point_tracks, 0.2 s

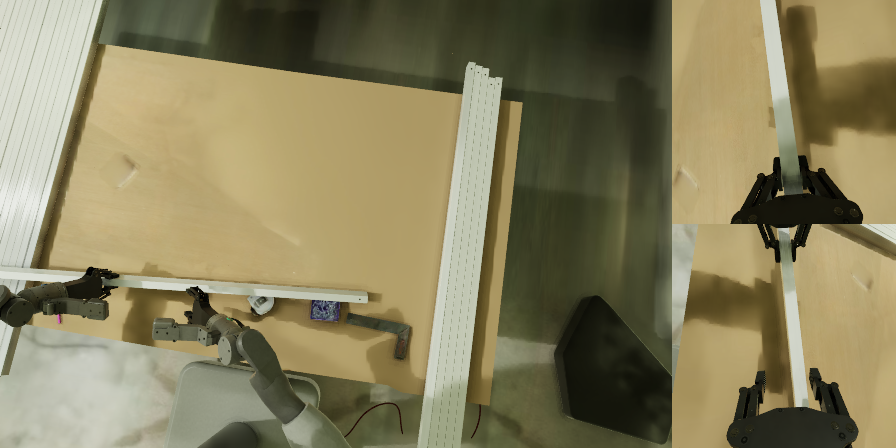R -344 186 1352, -60 -26 76, 13 -97 -23, 51. L -543 139 1405, 53 -13 84, -14 96 24, 19. Camera 1466, 0 -20 -98
0: (212.2, 322.6, 1.261)
1: (188.9, 316.8, 1.360)
2: (191.0, 288.8, 1.344)
10: (69.0, 292.1, 1.304)
11: (113.8, 288.1, 1.410)
12: (114.5, 273.2, 1.400)

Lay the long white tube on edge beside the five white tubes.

0: (209.1, 322.4, 1.262)
1: (186.3, 317.2, 1.361)
2: (187.8, 289.1, 1.345)
10: (70.8, 296.8, 1.306)
11: (115.5, 289.5, 1.409)
12: (115.9, 281.8, 1.404)
